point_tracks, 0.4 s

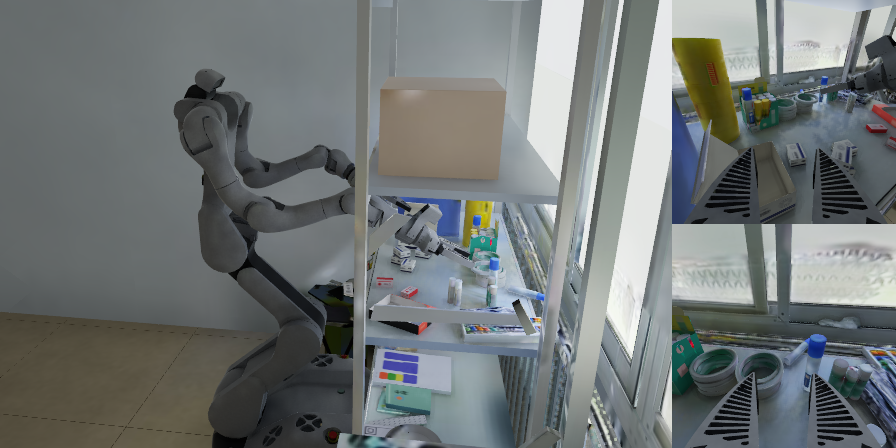R 404 107 1815, 88 44 15, -2 34 -94, 70. L 236 -46 2143, 71 58 -40, -63 27 -73, 78. Base. Camera 828, 0 -94 -34
0: (433.9, 241.7, 1.798)
1: (464.8, 253.2, 1.858)
2: (470.4, 264.9, 1.773)
10: (376.8, 192.7, 2.191)
11: (393.6, 214.8, 2.107)
12: (408.5, 208.0, 2.178)
base: (0.000, 0.000, 0.000)

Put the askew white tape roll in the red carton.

0: (445.9, 246.7, 1.825)
1: (478.7, 262.9, 1.851)
2: (479.8, 269.2, 1.806)
10: (376.8, 192.7, 2.190)
11: (393.5, 214.9, 2.106)
12: (408.6, 207.9, 2.179)
